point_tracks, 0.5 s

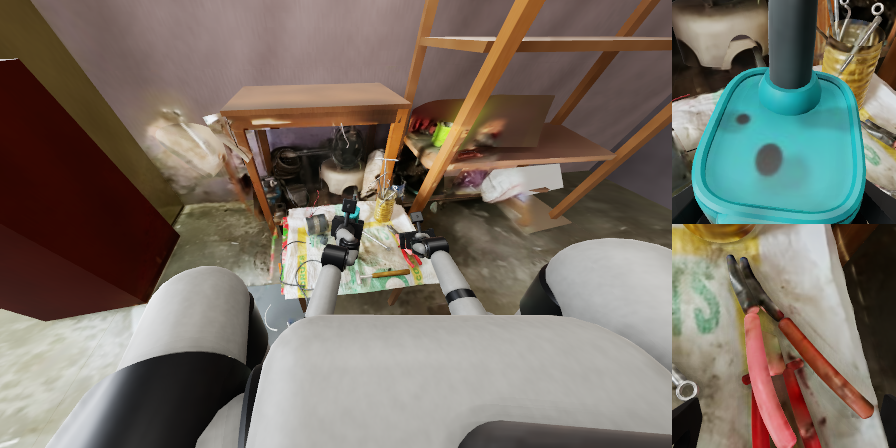R 332 56 815, 10 -6 99, 98 -15 -11, 89. L 56 -15 696, 26 -42 87, 96 19 -19, 55. Base. Camera 755, 0 -70 -72
0: (422.3, 241.2, 0.696)
1: (399.7, 238.7, 0.821)
2: (425.6, 235.1, 0.809)
10: (344.1, 235.1, 0.591)
11: (361.2, 221.9, 0.689)
12: (341.3, 218.1, 0.703)
base: (0.000, 0.000, 0.000)

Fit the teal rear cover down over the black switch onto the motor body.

0: (422.3, 241.2, 0.696)
1: (399.6, 238.7, 0.821)
2: (425.7, 235.1, 0.809)
10: (344.1, 238.4, 0.602)
11: (355.7, 223.8, 0.703)
12: (346.6, 222.1, 0.710)
